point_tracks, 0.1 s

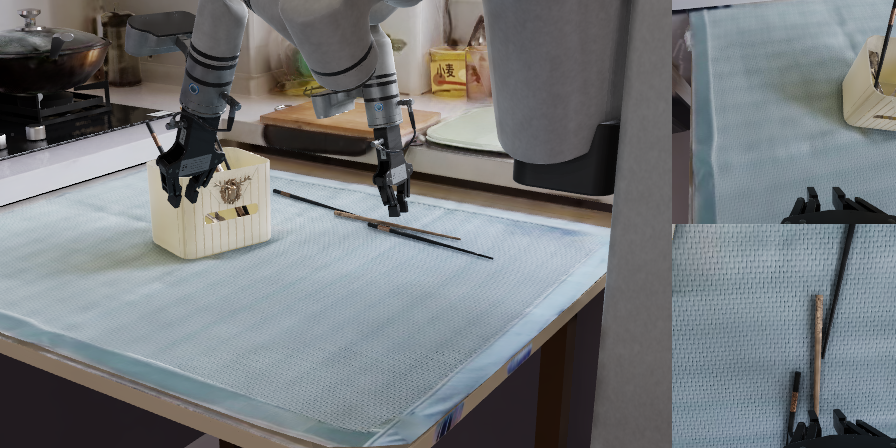R 102 -27 1571, 16 96 22, 55 -27 79, 19. L -197 -38 1229, -27 77 58, 72 -24 65, 20. Camera 511, -1 -95 -32
0: (387.6, 135.8, 1.545)
1: (392.1, 210.5, 1.556)
2: (403.9, 204.4, 1.587)
10: (200.4, 116.9, 1.159)
11: (195.9, 191.1, 1.241)
12: (170.5, 197.9, 1.216)

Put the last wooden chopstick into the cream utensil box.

0: (387.7, 136.3, 1.544)
1: (392.2, 211.0, 1.555)
2: (404.1, 204.8, 1.586)
10: (198.3, 118.3, 1.152)
11: (194.2, 193.7, 1.234)
12: (168.5, 200.6, 1.208)
